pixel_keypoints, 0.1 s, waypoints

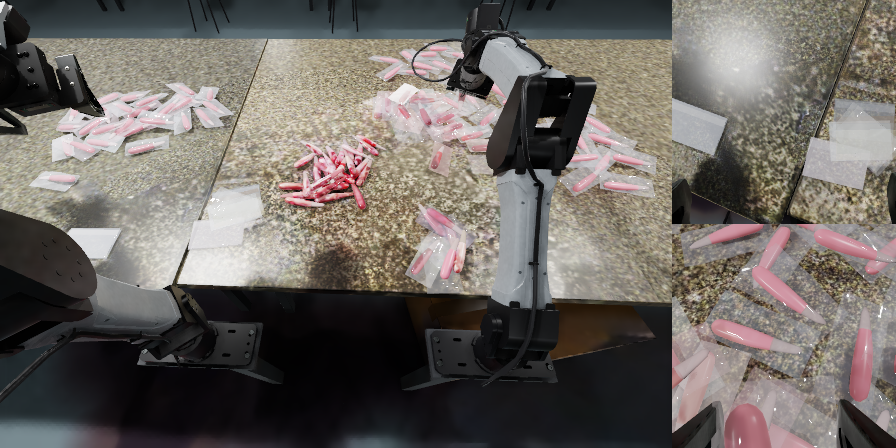R 364 -370 758, 36 -14 92, 87 41 -27, 56. L -389 -150 387, -16 9 98, 93 -31 18, 98. Camera 548, -2 -55 -83

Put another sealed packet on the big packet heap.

R630294574613312564636321569 L130253500270325501173356499
